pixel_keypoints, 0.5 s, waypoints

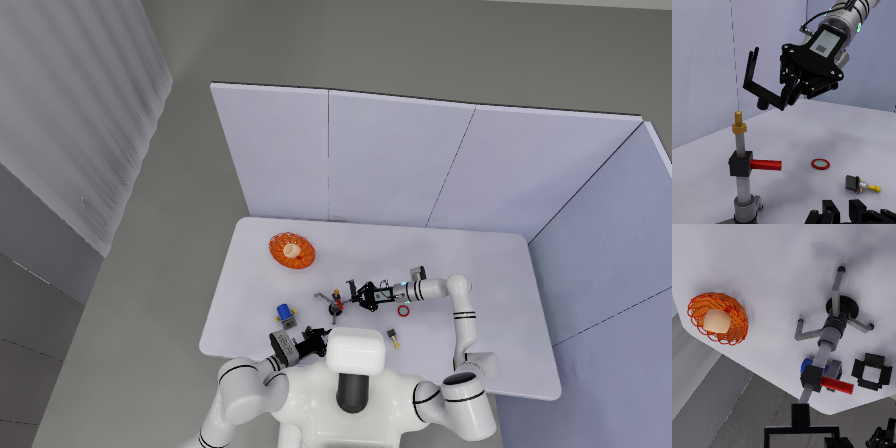R 58 231 1249, -87 20 46, 19 98 -7, 4. L -15 348 1264, 78 -27 57, 54 73 -41, 17. Camera 1399, 2 -50 -86

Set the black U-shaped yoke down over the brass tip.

R547599497510601484509609482 L464691500499675498491656502
